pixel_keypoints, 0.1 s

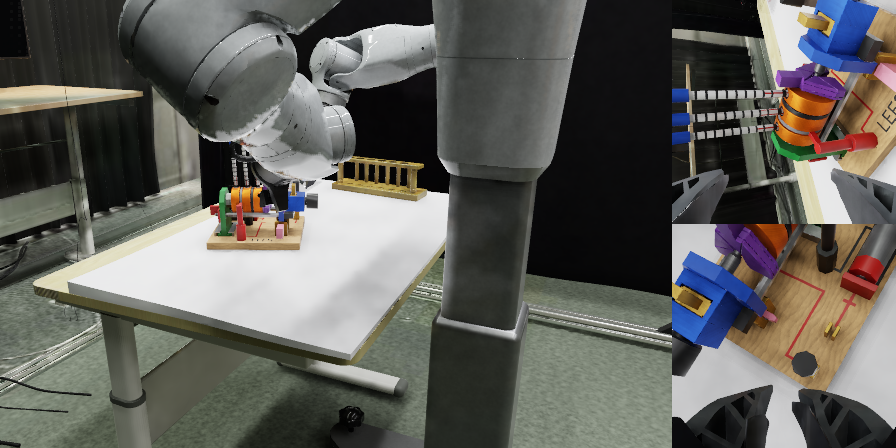R -56 -88 1166, -26 96 -2, -48 -11 87, 18. L -141 -82 977, -42 13 90, 23 97 -3, 59. Camera 389, 0 -95 -32

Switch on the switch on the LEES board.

R487353500474436506470436493 L442405500424464500414394500
